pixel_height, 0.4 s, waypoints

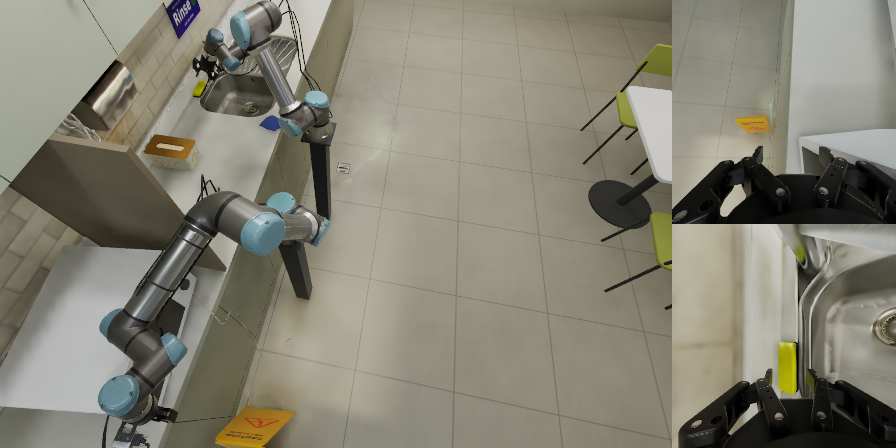R -751 1211 1614, -52 85 10, 83 53 -16, 58. L -529 1096 -28, -19 97 -15, -98 -16 14, 88. Camera 1293, 0 87 49, 100 0 0

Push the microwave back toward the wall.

R203078082501500500499 L156416182500500500501
